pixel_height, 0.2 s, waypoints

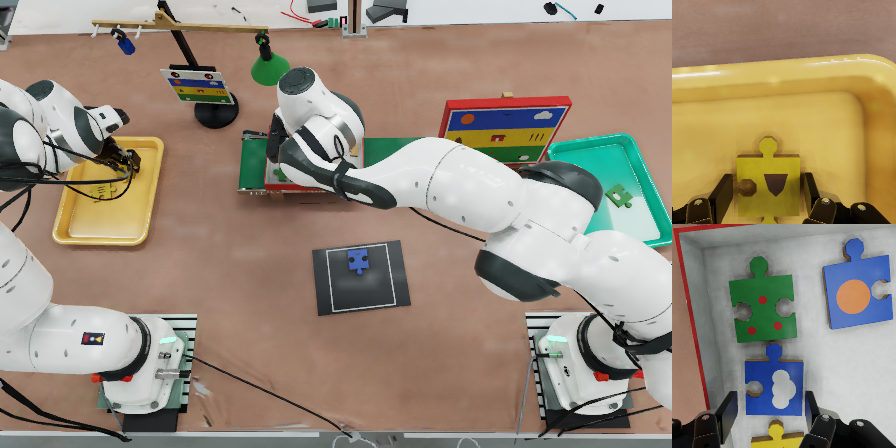R -78 940 473, 2 100 -1, 12 1 99, 60. L -643 1027 531, 1 100 0, 99 0 -10, 62. Camera 1042, -3 95 32, 100 3 0

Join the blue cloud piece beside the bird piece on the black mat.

R315171090501499502501 L126168016500500500499
